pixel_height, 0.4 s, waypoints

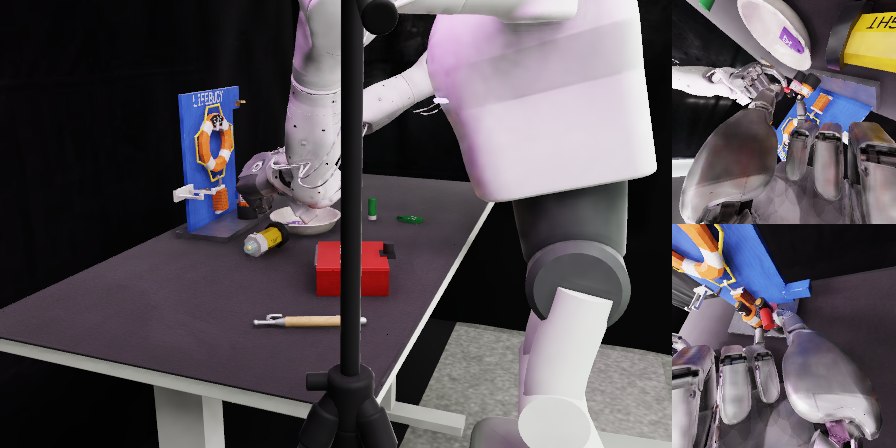R -145 310 1383, -96 17 -21, -25 -23 94, 29, tips -51 -76 195, -47 -113 195, -28 -78 95, -8 -81 90, 11 -88 80. L -118 292 1203, 9 62 78, -99 1 11, 30, tips -49 80 190, -48 118 191, -28 84 91, -7 86 85, 10 93 75. Camera 391, 0 28 96, 100 0 0

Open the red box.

R285179085500501500502t500500500 L317205104492502503502t500500500i500500500m500500500
